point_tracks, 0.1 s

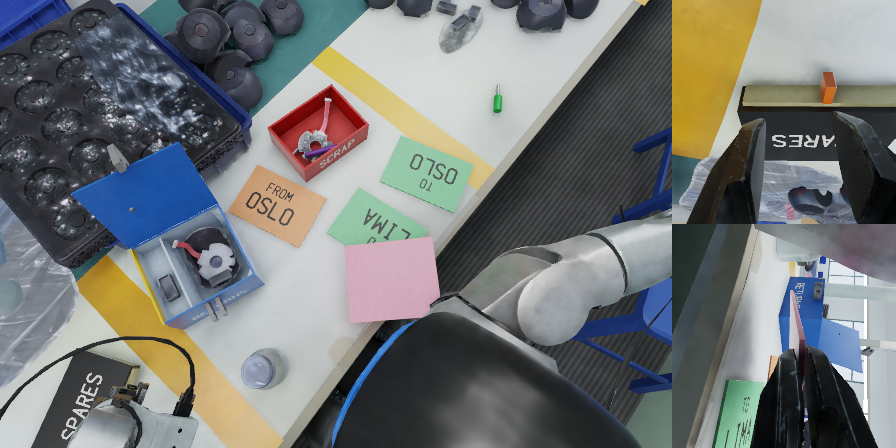R 146 118 615, -97 22 13, -19 -26 -95, 3. L -283 247 572, -32 19 93, -28 92 -29, 34. Camera 690, 0 -31 -95
0: (522.0, 288.6, 0.599)
1: (436.8, 305.9, 0.625)
2: (437.4, 304.6, 0.604)
10: (110.8, 430.0, 0.461)
11: (117.5, 428.2, 0.565)
12: (134.4, 386.6, 0.580)

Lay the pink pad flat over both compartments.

0: (510.6, 282.3, 0.602)
1: (426.4, 300.5, 0.624)
2: (426.9, 298.8, 0.605)
10: (110.4, 430.0, 0.461)
11: (117.2, 428.3, 0.564)
12: (134.1, 386.5, 0.580)
